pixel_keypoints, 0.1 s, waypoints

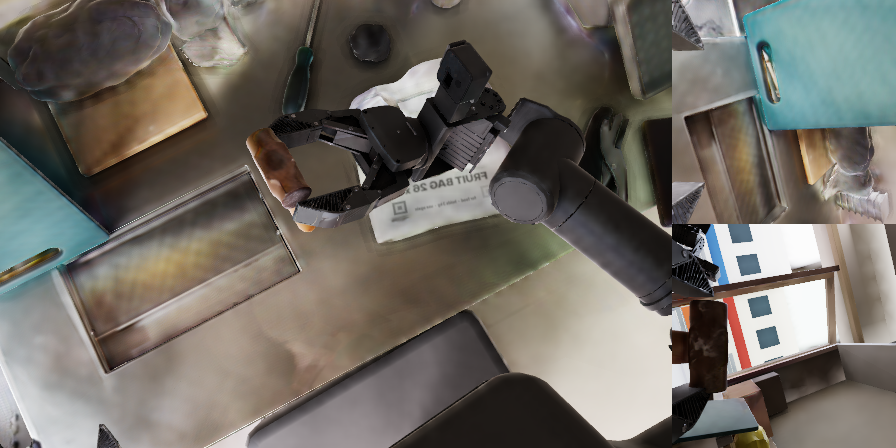R -60 -49 659, -84 27 -47, -47 -79 39, 78. L -308 222 749, -15 -67 72, 98 -19 3, 108. Camera 944, 0 -17 -99

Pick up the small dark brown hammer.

R539389497452458503427391480
